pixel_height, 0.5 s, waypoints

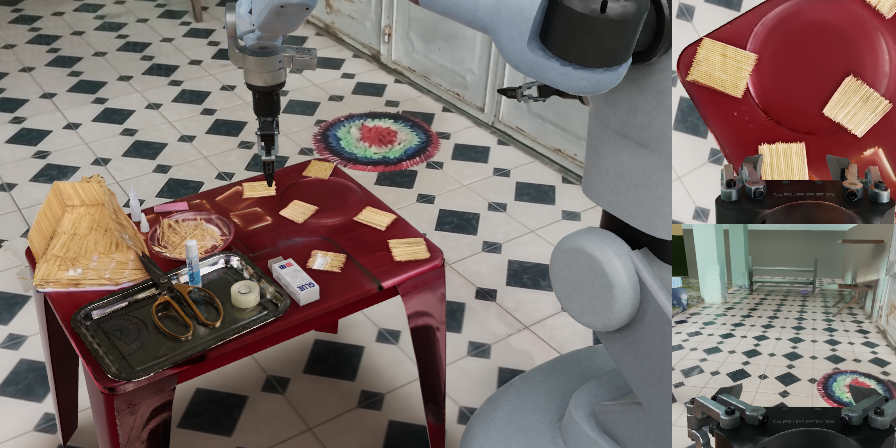R 358 669 1543, -60 29 75, 78 -2 63, 103. L -123 752 1324, 0 100 0, 5 0 -100, 65. Camera 793, 0 55 84, 100 0 0

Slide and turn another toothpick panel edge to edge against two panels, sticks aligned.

L257175032501486500501
